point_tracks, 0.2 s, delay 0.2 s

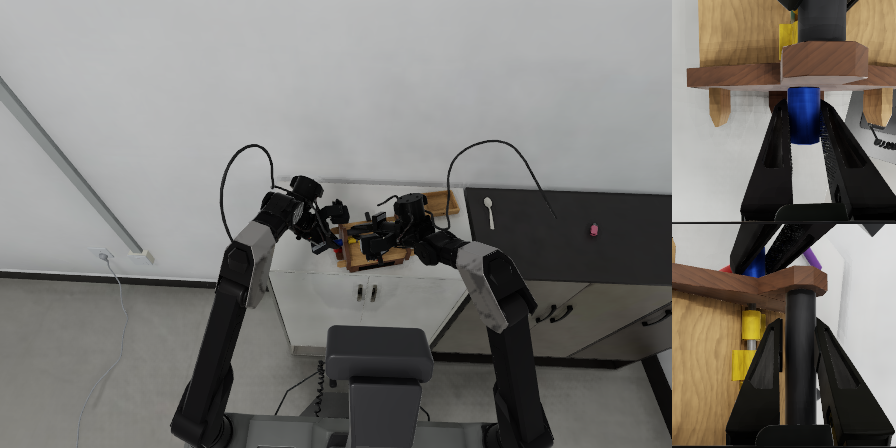R 52 20 969, -80 -5 60, -12 -96 -24, 20. L 0 50 997, 58 37 72, 19 80 -57, 18. Camera 927, 0 -56 -83
0: (398.1, 234.9, 0.898)
1: (357.0, 239.3, 0.974)
2: (355.3, 224.4, 0.964)
10: (307.0, 226.2, 0.910)
11: (337.3, 248.9, 0.986)
12: (334.5, 237.1, 1.008)

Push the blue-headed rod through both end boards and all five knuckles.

0: (408.4, 233.7, 0.877)
1: (365.9, 241.0, 0.956)
2: (363.7, 218.8, 0.942)
10: (307.2, 225.7, 0.910)
11: (337.1, 246.6, 0.990)
12: (335.2, 238.5, 1.004)
